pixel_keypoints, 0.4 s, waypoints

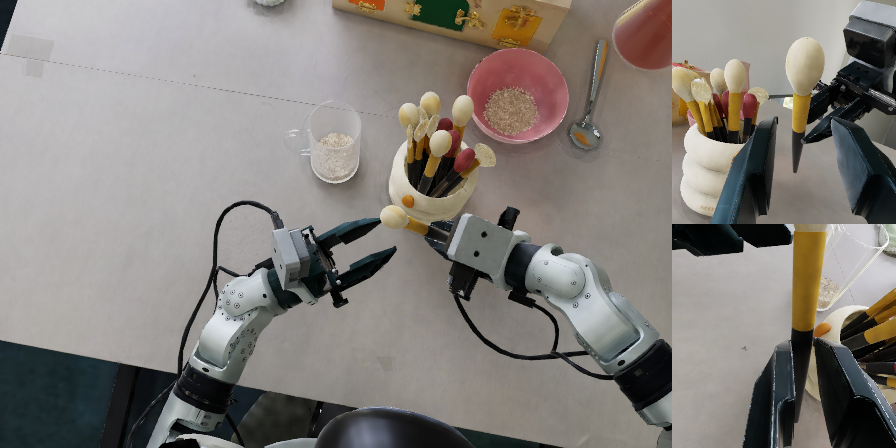R 115 12 793, -71 -27 65, 37 -93 1, 12. L 48 16 770, 87 -46 -18, 34 82 -46, 34. Camera 908, 0 -25 -97

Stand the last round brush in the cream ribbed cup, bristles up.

R693565497596526497603502496 L481571496584531490565466493
